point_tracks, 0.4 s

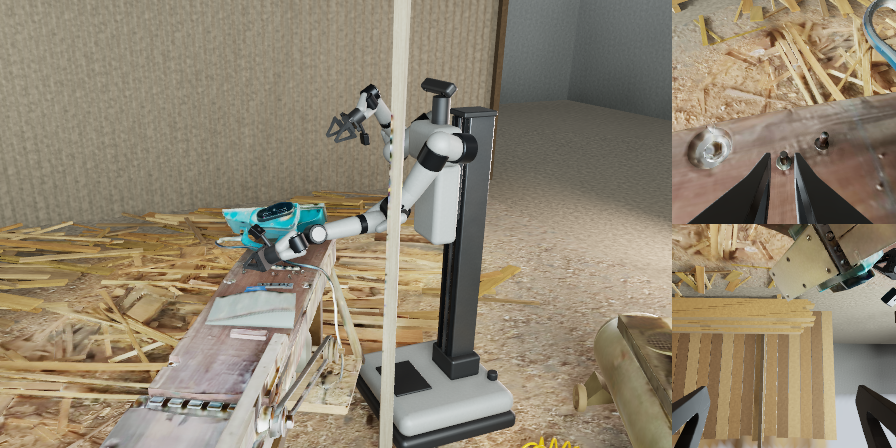R -10 -316 2167, -75 66 -4, 34 34 -88, 89. L -285 131 1923, -83 34 45, 34 -32 88, 15. Camera 818, 0 -94 -34
0: (358.1, 115.6, 2.171)
1: (328.4, 134.0, 2.215)
2: (338.4, 140.3, 2.119)
10: (277.1, 253.0, 1.870)
11: (250.5, 262.6, 1.939)
12: (245.3, 266.8, 1.908)

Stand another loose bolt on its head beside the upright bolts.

10: (276.8, 252.4, 1.870)
11: (250.4, 261.9, 1.940)
12: (245.1, 266.1, 1.909)
